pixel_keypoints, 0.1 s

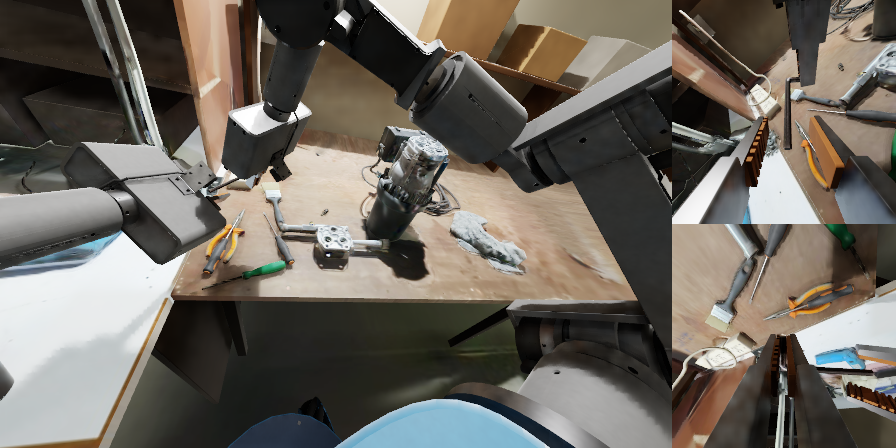R -157 -83 416, -49 49 72, -44 57 -69, 5. L -205 -60 367, 10 -29 95, 63 76 16, 30. Base. Head -33 48. Camera 431, 22 -70 -68

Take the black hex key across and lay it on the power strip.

R435360500421432495414438505 L314468499389463498370432500 B500500500 E500500
